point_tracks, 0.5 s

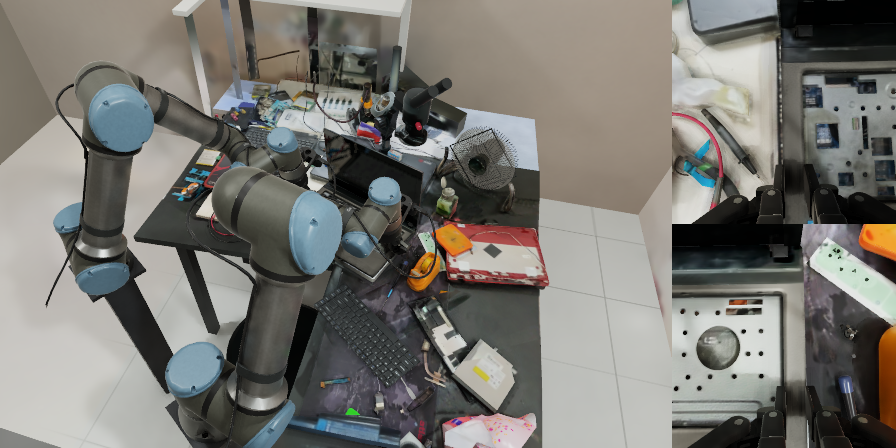R 159 77 1384, 16 49 85, 80 44 -41, 18. L -99 -68 1517, 16 50 85, 80 44 -41, 19. Camera 1112, 0 -68 -73
0: (387.7, 230.4, 1.282)
1: (385.0, 247.3, 1.392)
2: (396.1, 253.4, 1.377)
10: (296.0, 181.0, 1.415)
11: (309.5, 205.2, 1.509)
12: (300.2, 200.1, 1.525)

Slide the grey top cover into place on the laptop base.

0: (387.6, 230.9, 1.283)
1: (387.1, 248.9, 1.390)
2: (393.8, 252.6, 1.381)
10: (295.8, 182.1, 1.417)
11: (307.4, 205.2, 1.515)
12: (301.8, 202.1, 1.524)
